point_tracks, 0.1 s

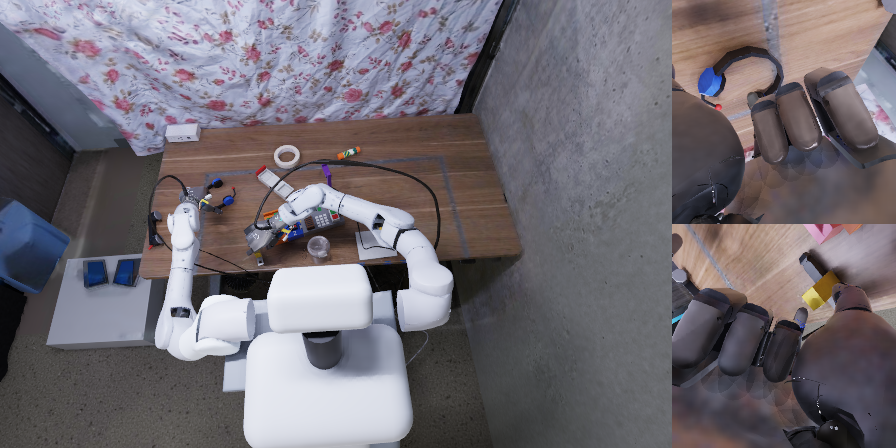R -281 88 1352, -19 24 95, 96 -14 23, 35, tips -47 -133 237, -46 -177 241, -20 -140 138, -1 -142 133, 16 -149 128. L -483 -68 1425, 2 47 88, -63 -68 38, 75, tips -95 120 213, -97 211 218, -43 152 124, -25 150 119, -8 162 112. Camera 1305, -1 -47 -88
0: (260.2, 241.5, 1.238)
1: (252.8, 248.9, 1.345)
2: (267.8, 246.7, 1.358)
3: (-0.047, -0.133, 0.237)
4: (-0.046, -0.177, 0.241)
5: (-0.020, -0.140, 0.138)
6: (-0.001, -0.142, 0.133)
7: (0.016, -0.149, 0.128)
10: (202.1, 189.6, 1.319)
11: (206.4, 198.8, 1.443)
12: (218.7, 214.9, 1.407)
13: (-0.095, 0.120, 0.213)
14: (-0.097, 0.211, 0.218)
15: (-0.043, 0.152, 0.124)
16: (-0.025, 0.150, 0.119)
17: (-0.008, 0.162, 0.112)

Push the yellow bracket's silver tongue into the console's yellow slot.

0: (257.9, 242.2, 1.238)
1: (250.4, 249.7, 1.345)
2: (266.0, 246.5, 1.359)
4: (-0.046, -0.177, 0.240)
10: (202.1, 189.7, 1.319)
11: (206.4, 198.6, 1.443)
12: (218.9, 215.1, 1.407)
13: (-0.095, 0.121, 0.213)
14: (-0.097, 0.210, 0.218)
17: (-0.008, 0.162, 0.111)
